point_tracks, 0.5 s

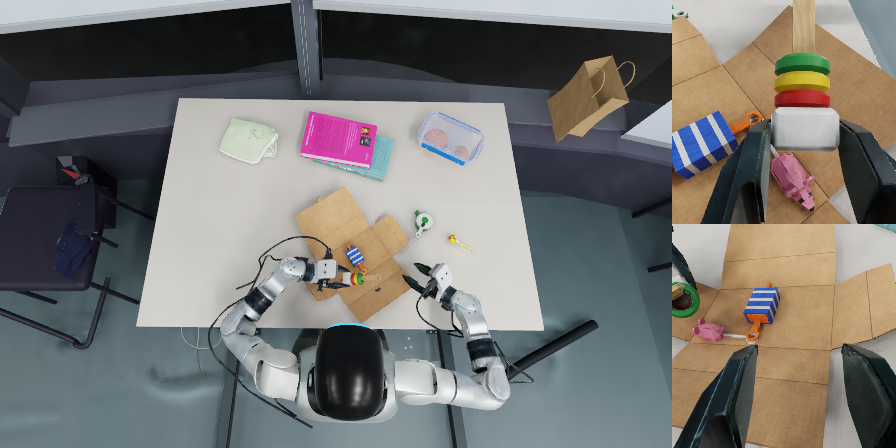R 209 132 984, -72 -47 51, 69 -57 45, 43. L 28 154 1000, 90 21 39, -6 94 -35, 34. Camera 1079, 1 -33 -94
0: (449.5, 296.2, 0.924)
1: (404.4, 278.6, 0.970)
2: (418.0, 264.3, 0.999)
10: (306.5, 271.9, 0.953)
11: (345.6, 287.9, 0.991)
12: (346.6, 269.1, 1.010)

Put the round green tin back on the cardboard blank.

0: (454.0, 278.1, 0.936)
1: (414.9, 255.6, 1.006)
2: (432.4, 246.2, 1.026)
10: (305.2, 261.3, 0.947)
11: (338.3, 276.9, 1.013)
12: (339.1, 263.4, 1.026)
